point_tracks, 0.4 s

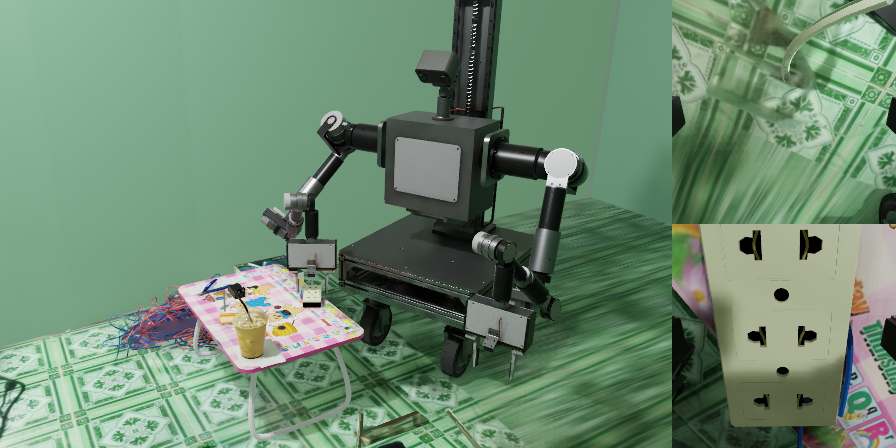R -74 205 1896, 0 94 34, -100 -1 2, 82. L 374 340 1434, -2 95 31, -80 -20 57, 82. Base. Camera 882, 0 -94 -34
0: (312.0, 254.1, 1.855)
1: (328.6, 289.5, 1.895)
2: (296.1, 289.1, 1.896)
10: (498.8, 321.7, 1.397)
11: (473.6, 360.1, 1.462)
12: (514.2, 374.5, 1.405)
base: (0.000, 0.000, 0.000)

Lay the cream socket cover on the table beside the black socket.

0: (312.1, 255.1, 1.856)
1: (328.7, 290.5, 1.896)
2: (296.3, 290.1, 1.898)
10: (498.8, 321.7, 1.397)
11: (473.6, 360.2, 1.462)
12: (514.2, 374.5, 1.405)
